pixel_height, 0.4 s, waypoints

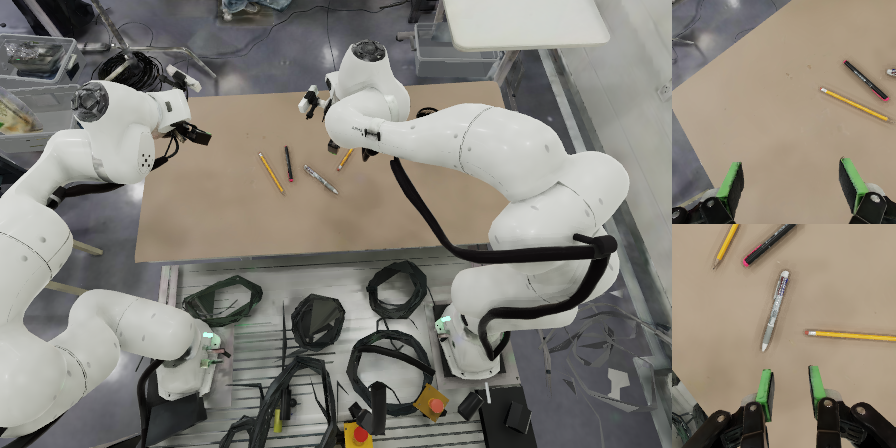R 0 887 627, -18 98 4, 36 3 93, 29. L -360 796 609, 14 86 49, 87 13 -48, 80. Camera 1057, 0 92 40, 100 0 0

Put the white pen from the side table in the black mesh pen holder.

R326172101509529517501 L194129261
